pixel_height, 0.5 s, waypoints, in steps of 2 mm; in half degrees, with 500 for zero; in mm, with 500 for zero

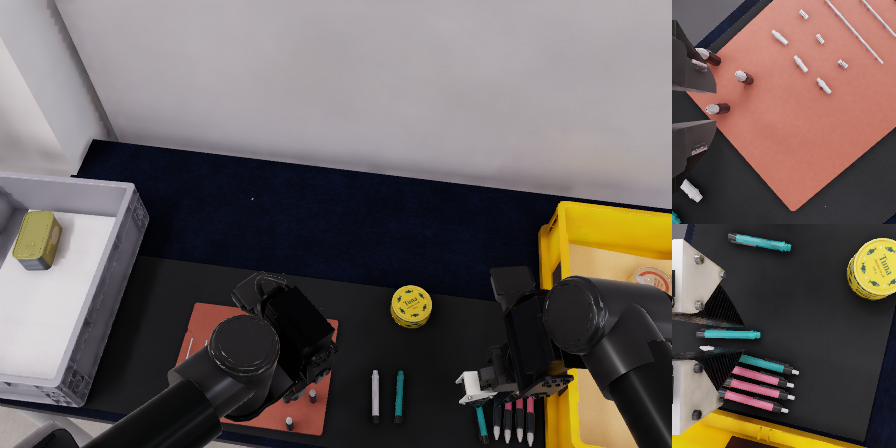R 241 949 295, -1 100 10, 100 0 8, 26. L -44 930 308, -2 100 5, 77 -2 64, 25. Camera 1001, 0 83 55, 100 0 0

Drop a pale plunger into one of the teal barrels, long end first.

R489398024500500500501 L259392042553556522501
